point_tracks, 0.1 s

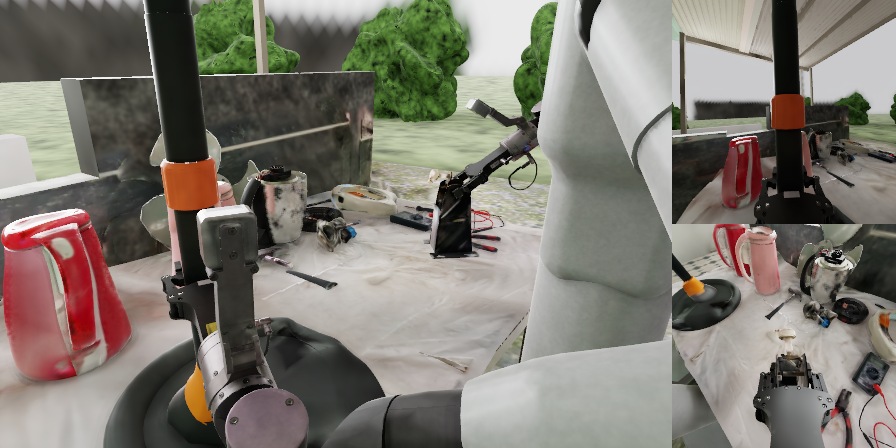R 281 -85 992, -79 58 19, -2 -34 94, 53. L -162 56 516, -43 -47 77, 90 -16 40, 44. Camera 473, -1 -94 -35
0: (501.0, 155.9, 0.969)
1: (461.1, 191.6, 0.958)
2: (452.1, 183.5, 1.026)
10: (224.2, 337.2, 0.423)
11: (228.4, 264.9, 0.528)
12: (174.1, 275.5, 0.503)

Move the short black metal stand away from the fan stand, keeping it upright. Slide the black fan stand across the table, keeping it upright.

0: (509.7, 155.0, 0.983)
1: (467.2, 187.8, 0.994)
2: (463.4, 184.1, 1.026)
10: (244.4, 331.2, 0.432)
11: (222.0, 265.6, 0.527)
12: (205.6, 269.2, 0.518)
